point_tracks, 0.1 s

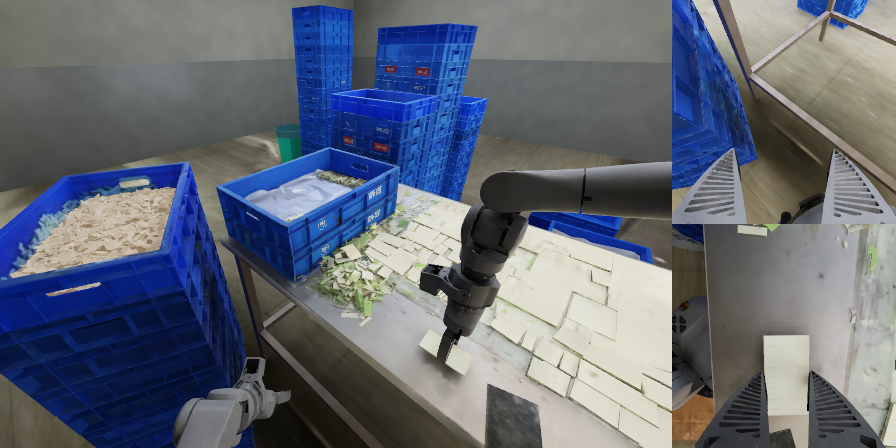R 261 290 631, 1 84 54, 68 -40 62, 57. L -201 495 788, 0 45 89, 100 2 -1, 119. Base. Camera 624, 0 -84 -54
0: (460.2, 314.5, 0.567)
1: (440.9, 360.5, 0.607)
2: (454.7, 337.9, 0.655)
10: (255.9, 399.4, 0.681)
11: (290.7, 394.7, 0.787)
12: (243.0, 393.5, 0.789)
base: (0.000, 0.000, 0.000)

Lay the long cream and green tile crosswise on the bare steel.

0: (454.9, 315.6, 0.573)
1: (436.1, 359.7, 0.616)
2: (449.2, 338.8, 0.660)
10: (255.8, 399.4, 0.681)
11: (290.7, 394.7, 0.787)
12: (243.0, 393.5, 0.789)
